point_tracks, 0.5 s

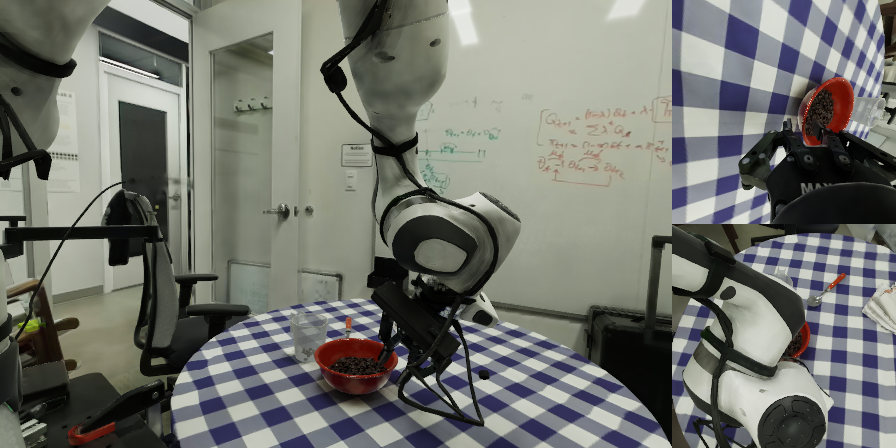R 101 260 624, -37 83 41, -62 -55 56, 41. Camera 374, 2 -100 -9
0: (424.5, 321.1, 0.576)
1: (404.8, 383.0, 0.607)
2: (380.8, 356.4, 0.641)

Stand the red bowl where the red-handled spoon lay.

0: (419.8, 327.6, 0.584)
1: (401.5, 388.8, 0.615)
2: (377.8, 362.7, 0.649)
